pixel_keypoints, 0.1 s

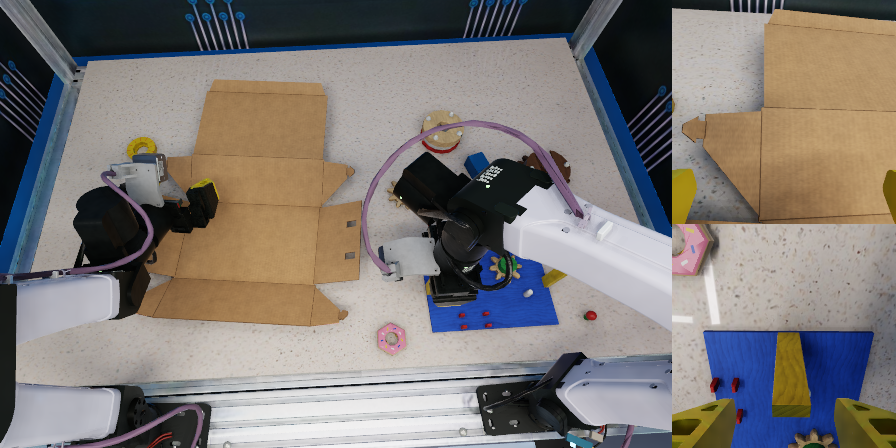R 160 78 629, 2 42 91, -7 -90 42, 49. L -269 -69 714, 19 -67 72, 98 6 -19, 93. Camera 696, -1 -42 -91

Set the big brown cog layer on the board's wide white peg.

R622533517605607516599548512 L310511500
